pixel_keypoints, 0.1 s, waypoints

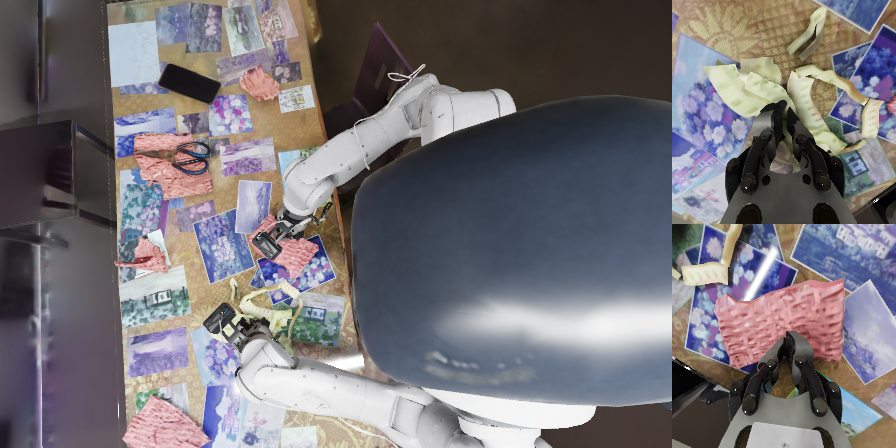R -141 36 987, -33 52 79, -73 -67 14, 0. L -220 258 946, -34 -13 93, 68 -72 15, 0. Camera 1002, 0 -20 -98

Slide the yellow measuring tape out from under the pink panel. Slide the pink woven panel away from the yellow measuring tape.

R463460509455502508450495508 L430670503427634504420644503
